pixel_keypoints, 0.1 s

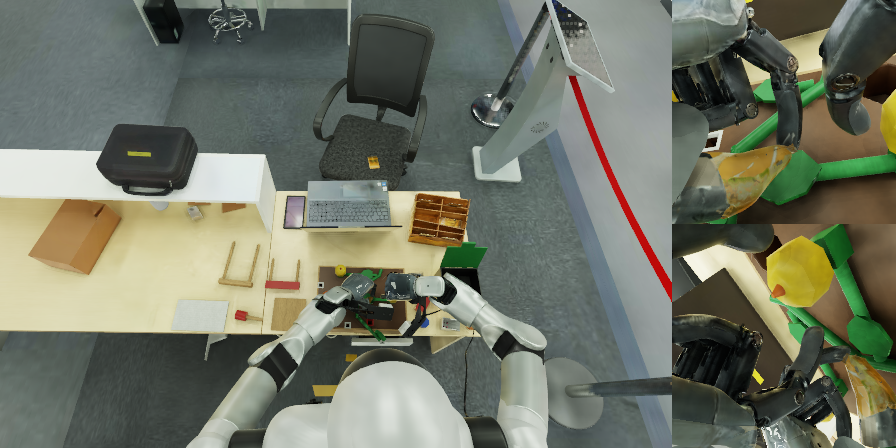R 200 249 1189, -4 28 96, -100 -6 -3, 54, tips 25 100 130, 18 160 138, 2 107 74, -20 110 78, -39 109 74. L 129 255 1215, 32 54 78, -35 83 -43, 0, tips 56 -122 106, 53 -130 124, 28 -105 68, 7 -114 72, -12 -119 68. Camera 1291, -1 -46 -89

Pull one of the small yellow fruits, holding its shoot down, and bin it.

R566605500571610500547608500t500500500i500500500 L528588500536613500538605500t500500500i500500500
